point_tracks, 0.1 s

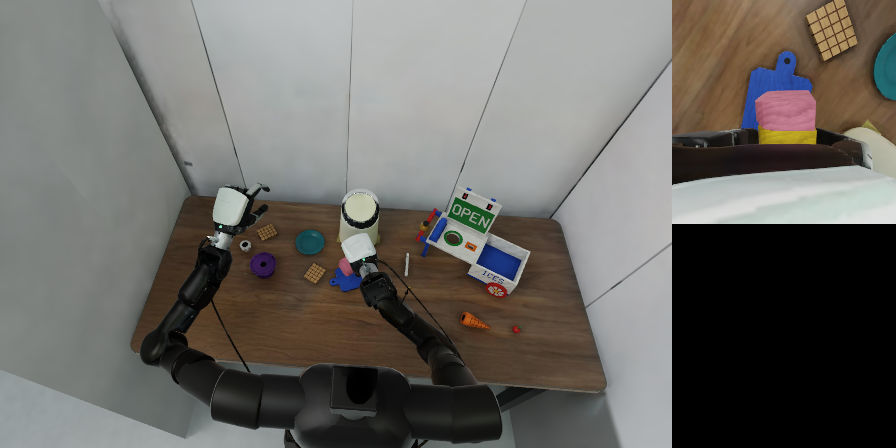R 56 121 1218, -7 49 87, -51 -77 39, 49, tips -43 120 172, -42 194 164, -32 123 99, -54 126 97, -74 129 93. L -193 -69 1080, 59 -24 77, 19 -89 -42, 38, tips 11 124 180, 13 184 175, 16 127 110, 35 129 106, 53 131 102. Camera 1165, 0 -57 -82
0: (358.9, 246.1, 1.113)
1: (360.1, 272.3, 1.204)
2: (348.4, 254.2, 1.231)
3: (-0.043, 0.120, 0.172)
4: (-0.042, 0.194, 0.164)
5: (-0.032, 0.123, 0.099)
6: (-0.054, 0.126, 0.097)
7: (-0.074, 0.129, 0.093)
10: (230.3, 208.0, 0.988)
11: (266.5, 189.0, 1.068)
12: (264.2, 208.4, 1.093)
13: (0.011, 0.124, 0.180)
14: (0.013, 0.184, 0.175)
15: (0.016, 0.127, 0.110)
16: (0.035, 0.129, 0.106)
17: (0.053, 0.131, 0.102)

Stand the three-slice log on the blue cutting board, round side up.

0: (359.4, 249.0, 1.134)
1: (357.3, 269.9, 1.231)
2: (354.2, 264.7, 1.240)
10: (230.2, 208.0, 0.988)
11: (266.5, 187.8, 1.067)
12: (263.9, 209.4, 1.094)
